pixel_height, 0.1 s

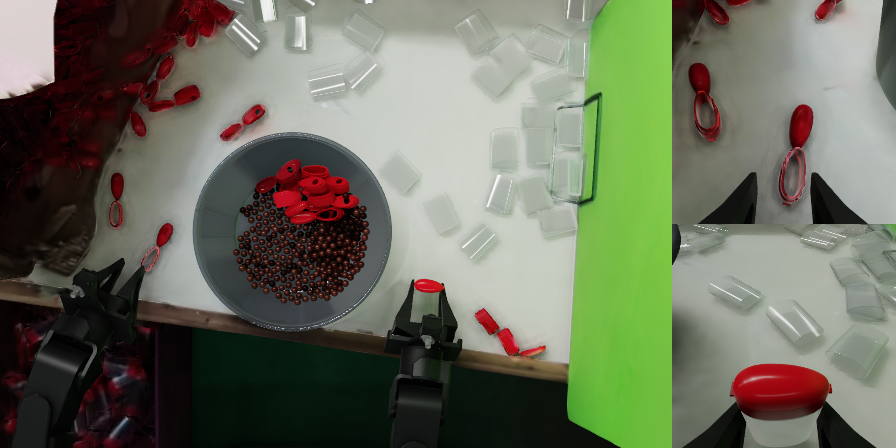R 128 1251 -23, 12 38 92, 99 -1 -12, 38. L -295 1247 5, 36 55 76, 93 -15 -34, 29. Camera 1298, 0 100 6, 100 0 0

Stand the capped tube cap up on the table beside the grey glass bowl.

R427290047500500500495 L127270051498514511501
